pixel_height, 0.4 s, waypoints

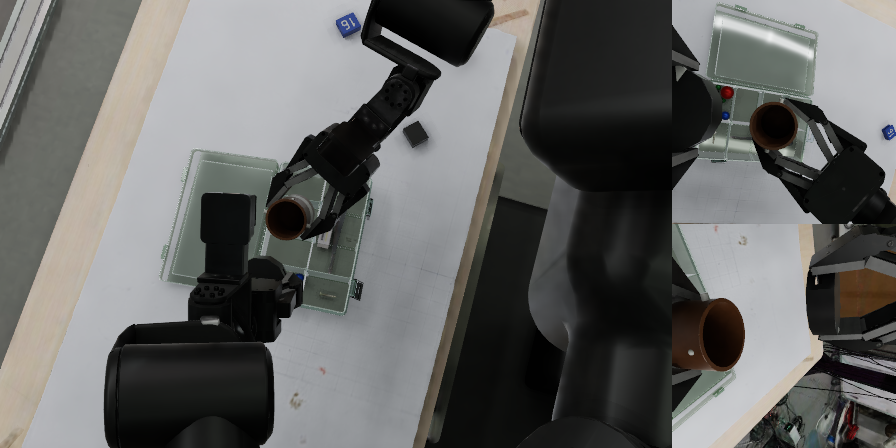R -53 950 234, -62 55 -56, -73 -16 66, 50. L -85 881 137, 12 91 40, 99 -10 -8, 59. Camera 1103, 0 97 23, 100 0 0

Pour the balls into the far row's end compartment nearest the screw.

R293214153500500500480 L273247222500500500481
